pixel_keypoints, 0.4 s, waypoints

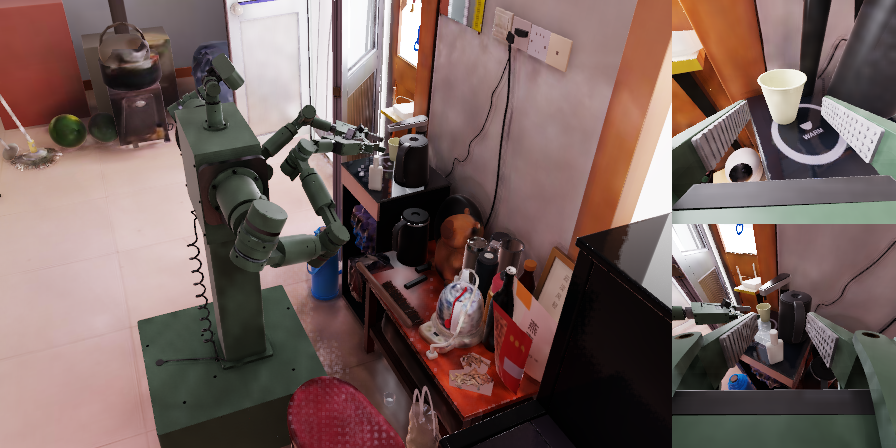R 111 -276 2036, 58 -14 80, 79 34 -51, 59. L 195 -319 2401, 94 28 21, 1 56 -83, 84. Camera 1385, 0 -83 -56

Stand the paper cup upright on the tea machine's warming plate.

R512382500522375501542387499 L530374505559398502557378506
